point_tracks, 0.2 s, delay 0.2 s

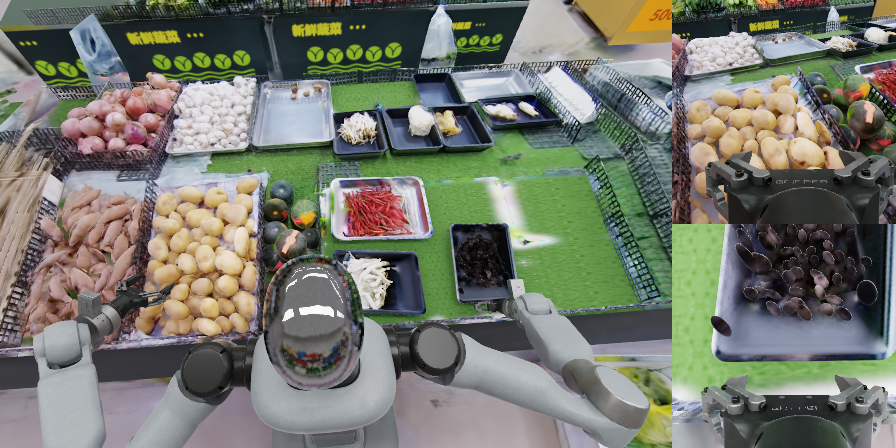R 561 301 1296, -1 19 98, 100 -4 2, 102. L -518 159 1027, 24 -36 90, 96 23 -16, 102. Camera 1237, -1 -53 -85
0: (503.2, 306.9, 1.179)
1: (471.3, 306.3, 1.295)
2: (504.0, 304.7, 1.297)
10: (127.6, 301.2, 0.919)
11: (177.7, 283.7, 1.017)
12: (141.3, 273.2, 1.038)

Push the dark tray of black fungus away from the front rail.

0: (498.1, 304.9, 1.214)
1: (467.6, 304.6, 1.330)
2: (499.4, 303.1, 1.333)
